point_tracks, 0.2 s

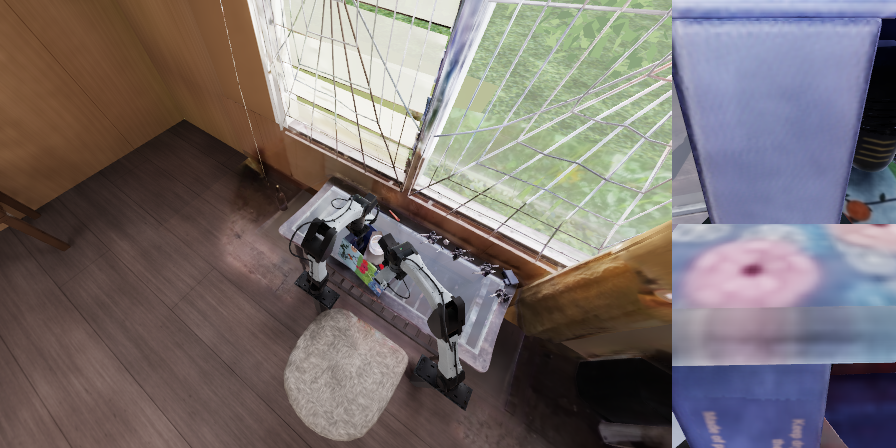R 256 205 1092, 16 41 90, -67 -62 41, 30. L 93 49 1188, 0 51 86, 66 65 -39, 32. Camera 1156, 0 -52 -85
0: (396.8, 263.8, 0.984)
1: (399.7, 275.4, 1.082)
2: (390.8, 267.3, 1.102)
10: (357.7, 221.0, 1.085)
11: (359.5, 238.0, 1.178)
12: (352.0, 230.7, 1.198)

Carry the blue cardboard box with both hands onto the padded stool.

0: (398.6, 263.1, 0.969)
1: (399.4, 272.7, 1.072)
2: (395.7, 269.5, 1.080)
10: (358.1, 220.2, 1.070)
11: (357.3, 235.6, 1.168)
12: (354.3, 232.8, 1.175)
